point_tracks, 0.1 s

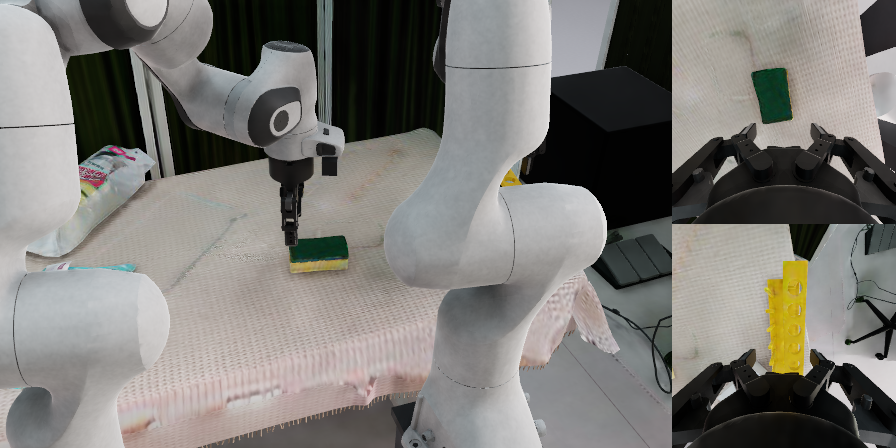R 319 -101 1417, -1 82 57, 99 -8 13, 85. L -75 6 1297, 0 83 55, -3 55 -83, 85. Camera 836, 1 -82 -57
0: (511.1, 114.7, 1.349)
1: (475.9, 173.3, 1.410)
2: (528.4, 169.5, 1.424)
10: (291.4, 167.3, 1.230)
11: (291.2, 244.5, 1.253)
12: (295.7, 211.2, 1.340)

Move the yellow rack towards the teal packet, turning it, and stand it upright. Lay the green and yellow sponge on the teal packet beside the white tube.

0: (511.2, 114.7, 1.349)
1: (475.8, 173.3, 1.410)
2: (528.4, 169.5, 1.424)
10: (299.8, 166.6, 1.237)
11: (300.6, 243.2, 1.260)
12: (301.6, 210.0, 1.347)
